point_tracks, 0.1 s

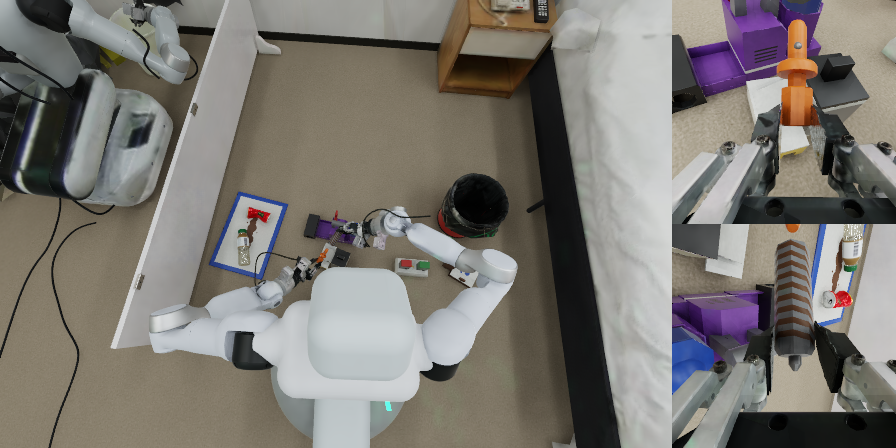R 19 30 1341, -70 10 71, -70 -31 -65, 30. L -72 161 1379, 60 -35 72, 74 57 -35, 22. Camera 1491, 0 -32 -95
0: (361.7, 228.5, 1.256)
1: (344.5, 232.8, 1.357)
2: (336.4, 229.4, 1.325)
10: (301.0, 273.3, 1.293)
11: (323.1, 263.6, 1.372)
12: (316.3, 257.8, 1.386)

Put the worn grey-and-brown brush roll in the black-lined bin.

0: (369.0, 225.4, 1.234)
1: (350.6, 229.3, 1.332)
2: (347.0, 228.1, 1.320)
10: (301.0, 273.4, 1.293)
11: (321.4, 262.1, 1.375)
12: (318.1, 259.4, 1.382)
